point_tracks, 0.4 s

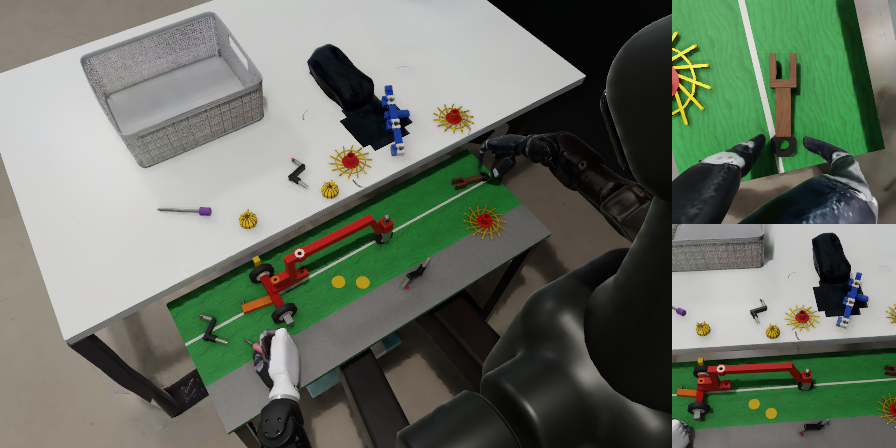R 365 -131 1254, -31 59 74, -32 -80 51, 31, tips 1 87 168, -1 136 184, -14 93 121, -32 100 124, -51 106 119. L -154 252 1036, -73 -11 67, 54 -70 47, 22, tips -4 100 163, -4 147 168, 12 111 112, 28 109 113, 48 110 110. Camera 882, 0 -55 -84
0: (510.9, 136.0, 1.165)
1: (488.6, 178.9, 1.241)
2: (478.8, 163.4, 1.267)
3: (0.001, 0.087, 0.168)
4: (-0.001, 0.136, 0.184)
5: (-0.014, 0.093, 0.121)
6: (-0.032, 0.100, 0.124)
7: (-0.051, 0.106, 0.119)
10: (301.0, 364.7, 0.955)
11: (266.9, 339.1, 1.046)
12: (254.5, 355.8, 1.026)
13: (-0.004, 0.100, 0.163)
14: (-0.004, 0.147, 0.168)
15: (0.012, 0.111, 0.112)
16: (0.028, 0.109, 0.113)
17: (0.048, 0.110, 0.110)

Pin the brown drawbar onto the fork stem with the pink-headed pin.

0: (511.0, 136.0, 1.165)
1: (489.2, 179.8, 1.240)
2: (478.3, 162.5, 1.269)
4: (-0.001, 0.135, 0.183)
10: (300.6, 364.7, 0.955)
11: (263.4, 343.5, 1.041)
12: (257.5, 351.5, 1.031)
13: (-0.003, 0.104, 0.162)
14: (-0.004, 0.143, 0.167)
